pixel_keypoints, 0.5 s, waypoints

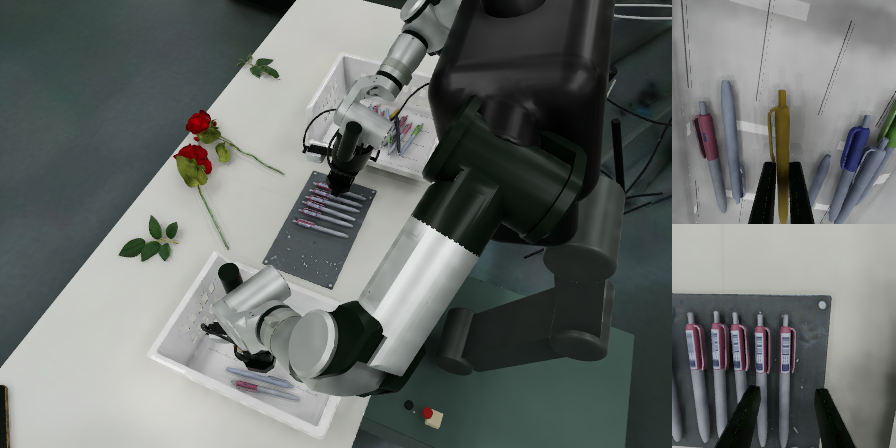R 12 -102 1233, -19 47 86, 37 -77 51, 46. L -138 261 993, 0 56 83, 18 -82 55, 10. Camera 1007, 0 -55 -84

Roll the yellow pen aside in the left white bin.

R515399499499457498509425501 L442624520447652515446666521
